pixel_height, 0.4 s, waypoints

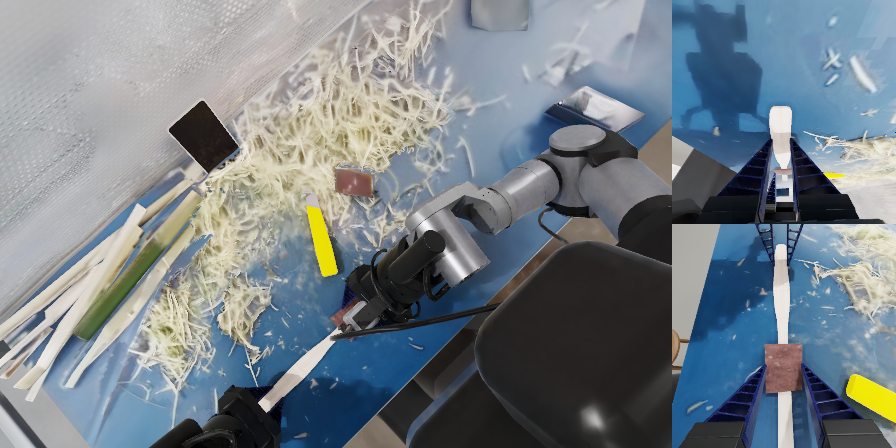R 25 964 -2, -46 78 -43, -69 -1 72, 51. L -121 966 -143, 28 93 26, -68 0 73, 26. Camera 979, -1 98 17, 100 1 0

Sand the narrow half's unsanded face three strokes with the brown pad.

R366306011501500498459 L274396012500500500474
